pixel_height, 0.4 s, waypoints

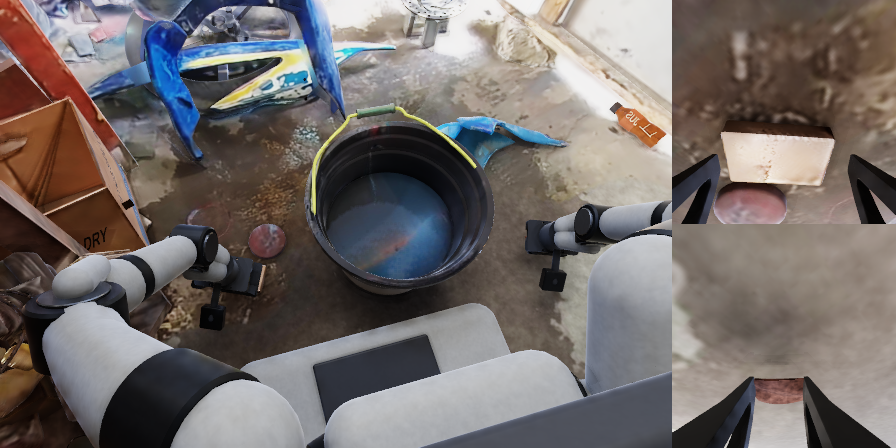R 445 932 401, 2 96 26, -99 0 10, 30. L -215 909 303, -1 100 9, -99 -2 14, 83. Camera 971, 0 90 43, 100 0 0

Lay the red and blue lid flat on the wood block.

R535243039500500500491 L257254058523495504507
